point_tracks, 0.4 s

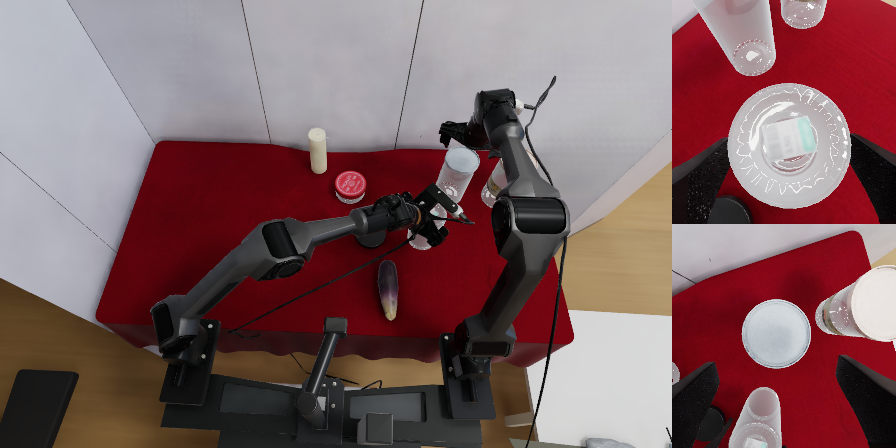R 327 -187 953, 12 16 98, 94 29 -17, 98. L 233 -11 1000, 49 5 87, 61 69 -39, 99. Camera 976, 0 -50 -87
0: (481.3, 127.5, 0.835)
1: (445.6, 141.4, 0.963)
2: (493.9, 153.8, 0.943)
10: (411.5, 216.7, 0.896)
11: (443.3, 236.0, 0.977)
12: (410.8, 204.1, 1.023)

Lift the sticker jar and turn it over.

0: (481.3, 127.6, 0.835)
1: (445.3, 141.4, 0.963)
2: (494.2, 153.9, 0.943)
10: (412.7, 217.0, 0.903)
11: (445.2, 235.3, 0.983)
12: (412.5, 203.7, 1.029)
